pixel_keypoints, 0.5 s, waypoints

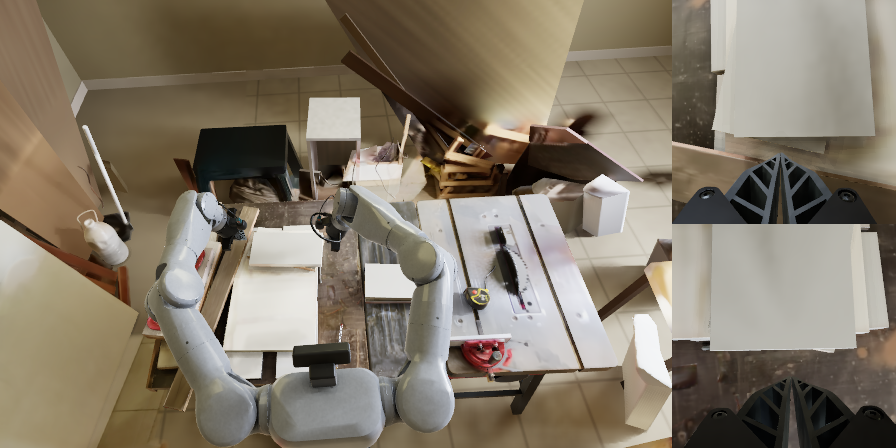R -24 60 1373, -28 46 84, 3 -87 49, 0. L -312 50 1385, 34 37 86, -3 92 -38, 0. Camera 1271, -2 -57 -82

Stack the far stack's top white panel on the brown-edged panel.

R500507518490536516490528516 L390514511410535511410527511
